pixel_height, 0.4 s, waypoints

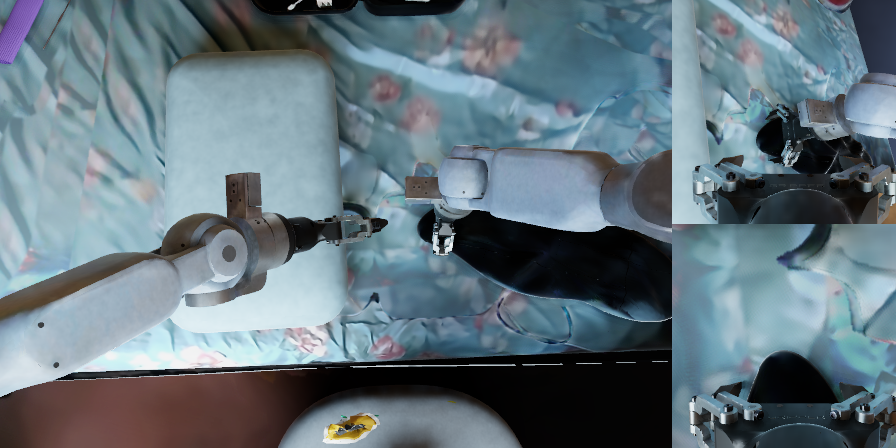R 202 1090 297, 0 100 0, 5 0 100, 103. L 38 829 233, 65 69 32, 75 -64 -15, 103. Camera 1092, 0 96 27, 100 0 0

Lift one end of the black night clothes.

R436226014500500500479 L360222263500500500500
